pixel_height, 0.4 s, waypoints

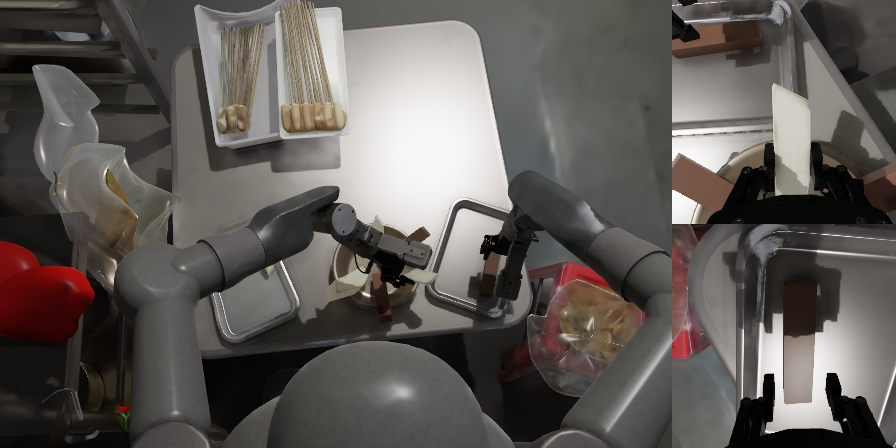R 327 1276 327, -4 99 -13, -97 0 25, 41. L 135 1243 284, 64 73 -23, -38 4 -92, 26. Camera 1347, -1 95 30, 100 1 0

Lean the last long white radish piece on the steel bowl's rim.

R492266031500500500501 L410275066500500501493
